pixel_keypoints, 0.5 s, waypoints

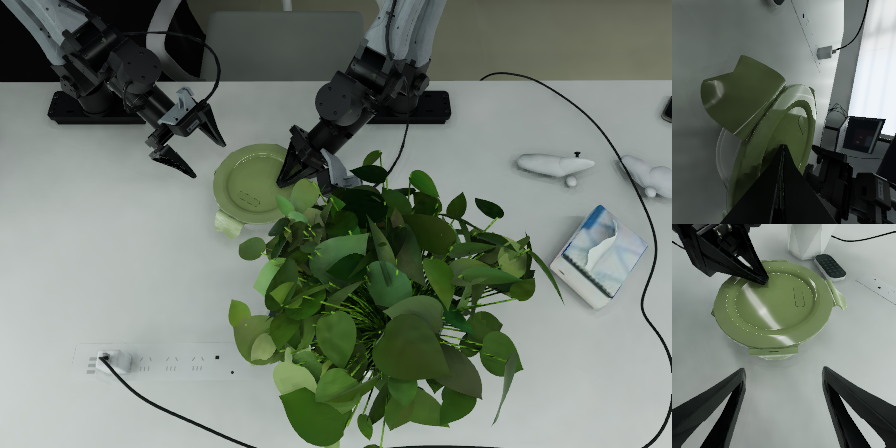R -237 -124 910, 65 67 36, -55 74 -39, 79. L -91 -76 883, -71 65 28, -50 -18 -85, 0. Camera 834, 1 -46 -89

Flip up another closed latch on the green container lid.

R320323500390368500353428498 L501366520453436532460439531
